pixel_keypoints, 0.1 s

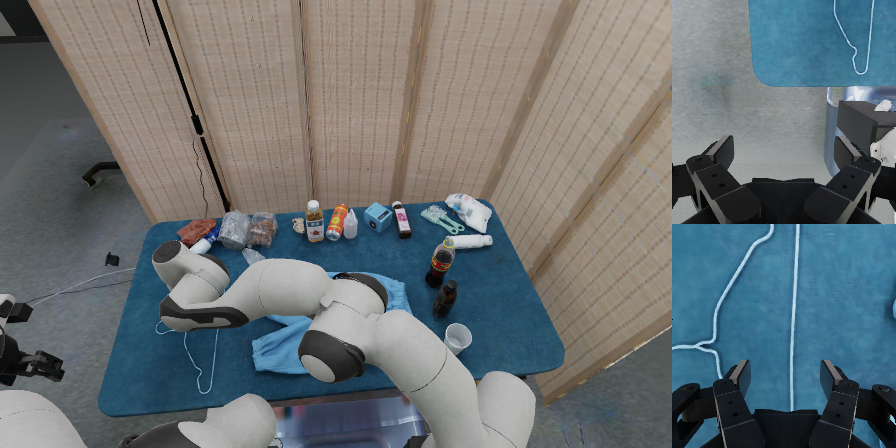R -391 273 1089, 2 64 77, 100 -7 4, 60. L -589 301 702, 1 64 76, 100 -7 5, 85. Camera 1098, -1 -65 -76

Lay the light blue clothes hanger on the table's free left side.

R360604495360635496385631495 L157696500
